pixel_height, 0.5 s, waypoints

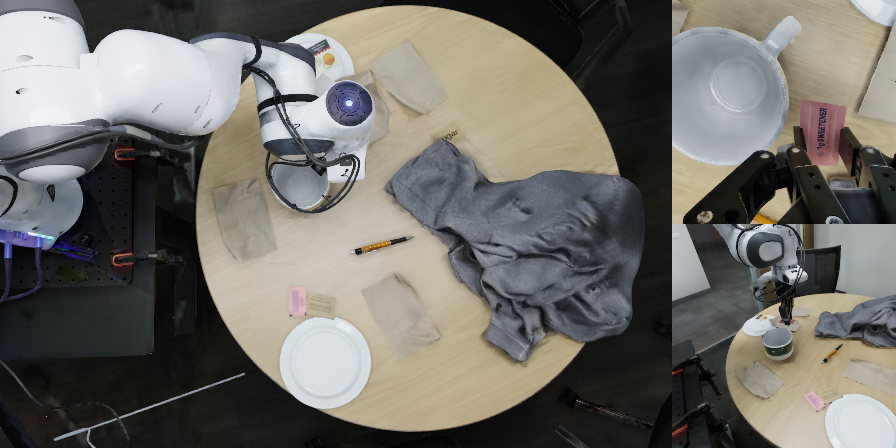R 6 1271 285, -4 100 0, 69 3 73, 33. Camera 1381, 0 99 12, 100 0 0

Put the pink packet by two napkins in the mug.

R305171132501478496482
